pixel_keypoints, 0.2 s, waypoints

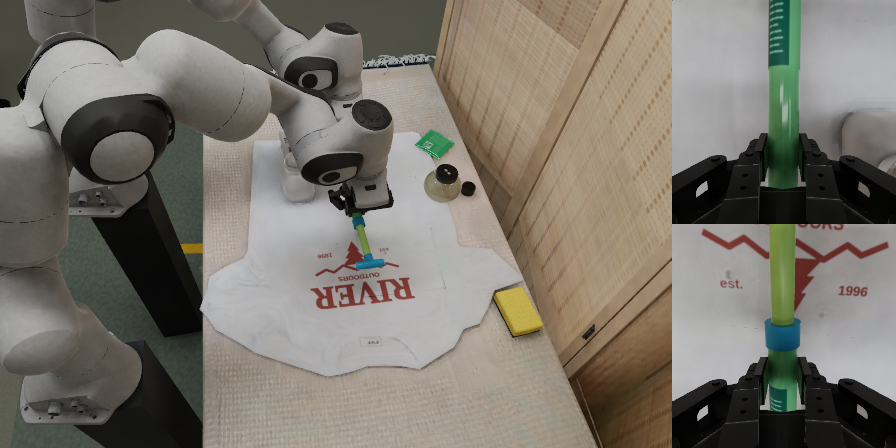R 46 -34 1134, -4 46 89, -98 15 -13, 23. L 16 -150 1228, 1 74 67, -98 15 -14, 23. Camera 995, 1 -60 -80

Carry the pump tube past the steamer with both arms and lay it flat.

R516398550516440544508442546 L498315546495379545503378542
